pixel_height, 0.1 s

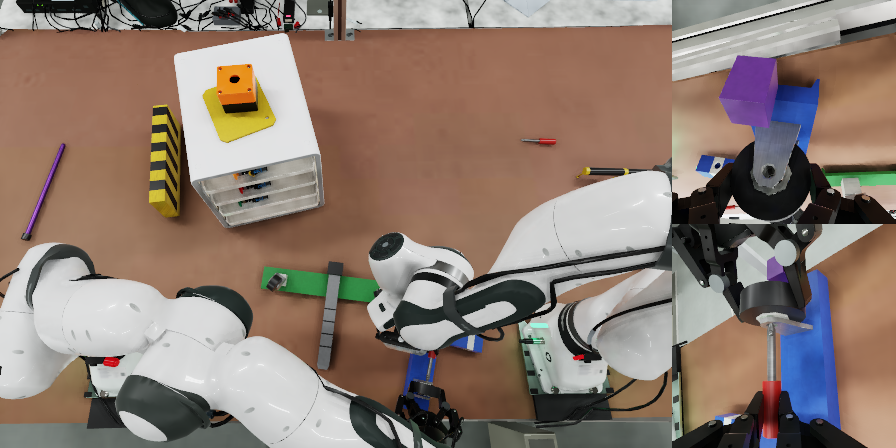R 218 970 64, 37 81 -46, -84 50 22, 16. L 197 975 -30, 18 66 73, -97 -1 25, 64. Camera 1039, 0 93 36, 100 1 0

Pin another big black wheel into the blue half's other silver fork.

R431354068501500500485 L426391064500500500460
